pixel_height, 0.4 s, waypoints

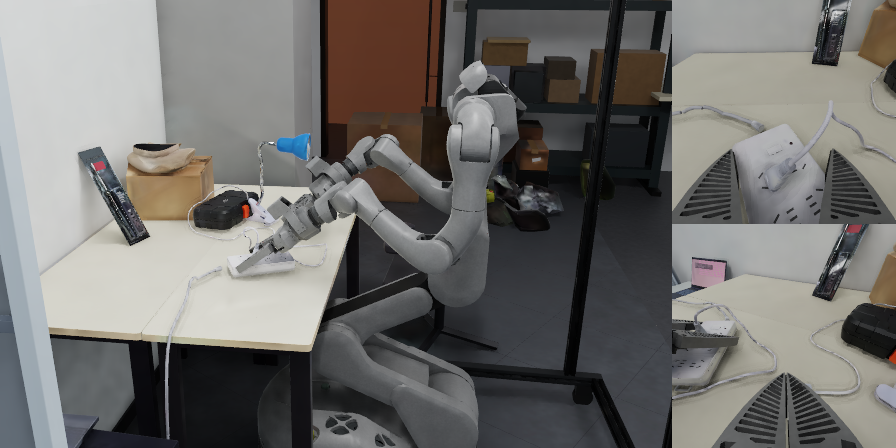R -155 726 2039, -78 57 -27, -33 0 94, 0. L -253 772 1821, -80 58 13, 17 0 99, 119. Camera 803, 0 34 94, 100 0 0

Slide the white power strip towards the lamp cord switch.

R286218078501501500500 L248255045500507500499
